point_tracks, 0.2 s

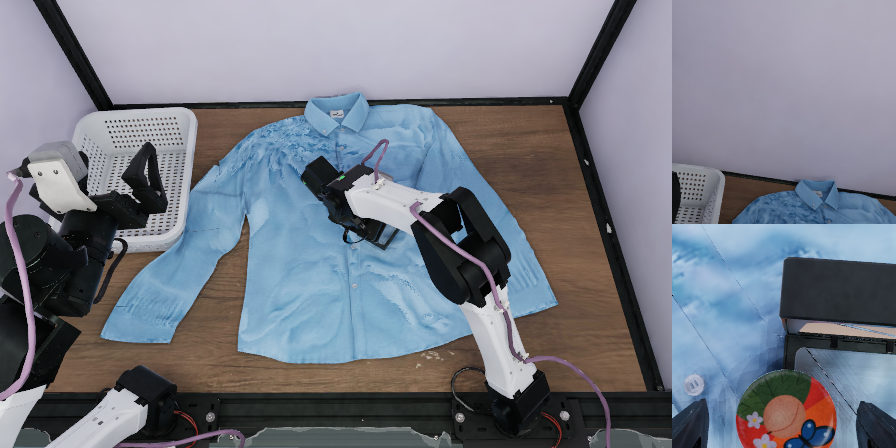R 62 -9 1083, 26 12 96, 86 42 -29, 63. L -276 -83 641, 9 -87 48, 96 -6 -28, 96. Camera 949, -2 -53 -85
0: (352.0, 211.6, 0.968)
1: (348.2, 211.7, 1.095)
2: (383.0, 228.2, 1.071)
10: (83.0, 242.9, 0.583)
11: (154.2, 152.4, 0.625)
12: (76.1, 161.7, 0.657)

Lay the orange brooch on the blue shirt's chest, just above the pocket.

0: (352.1, 211.6, 0.968)
1: (349.2, 212.1, 1.094)
2: (381.9, 227.7, 1.072)
10: (82.9, 242.9, 0.583)
11: (154.1, 152.3, 0.624)
12: (76.0, 161.7, 0.657)
